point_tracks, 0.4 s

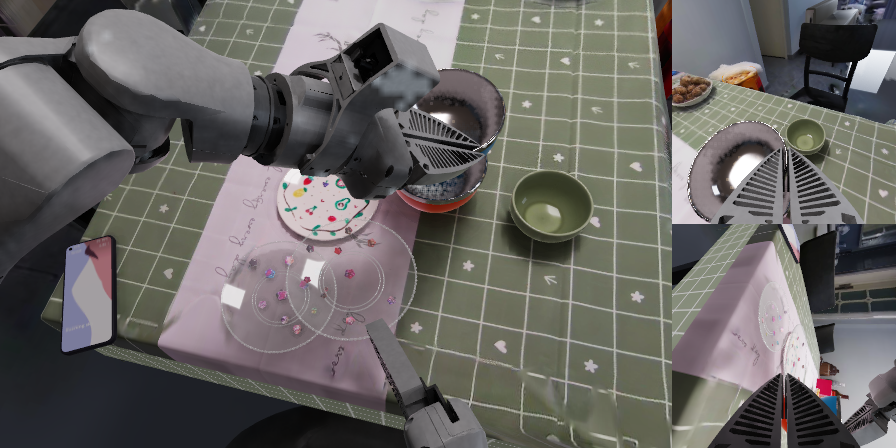R 44 114 489, -30 -56 77, -24 -74 -63, 2. L 138 -74 498, 79 2 61, 27 88 -38, 5. Camera 563, -11 -47 -88
0: (431.7, 440.3, 0.396)
1: (381.0, 340.5, 0.496)
2: (377.0, 327.7, 0.482)
10: (383.9, 139.0, 0.425)
11: (471.6, 163.8, 0.493)
12: (462.8, 144.5, 0.503)

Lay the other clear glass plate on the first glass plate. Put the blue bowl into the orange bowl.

0: (391.4, 412.2, 0.427)
1: (331.1, 333.8, 0.522)
2: (325.1, 323.7, 0.509)
10: (377.7, 162.9, 0.444)
11: (462.2, 181.7, 0.514)
12: (455.4, 166.3, 0.521)
